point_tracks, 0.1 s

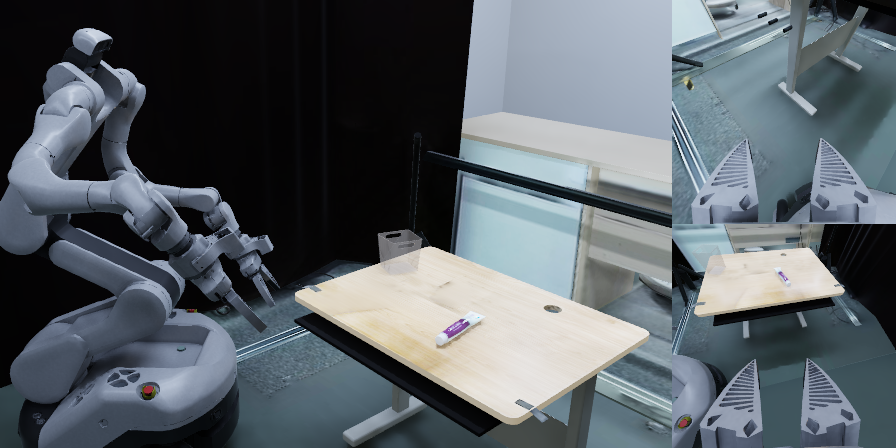R -184 205 1495, 52 67 53, 46 30 -83, 83. L -212 246 2330, 51 82 26, -5 33 -94, 119. Base. Camera 883, 0 -94 -34
0: (219.0, 283.1, 1.431)
1: (244.1, 307.5, 1.538)
2: (261.0, 327.1, 1.452)
10: (254.9, 267.6, 2.299)
11: (271.2, 304.6, 2.265)
12: (276.7, 287.2, 2.396)
base: (0.000, 0.000, 0.000)

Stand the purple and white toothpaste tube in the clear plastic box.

0: (219.0, 283.0, 1.431)
1: (244.1, 307.5, 1.538)
2: (261.0, 327.2, 1.452)
base: (0.007, -0.006, 0.018)
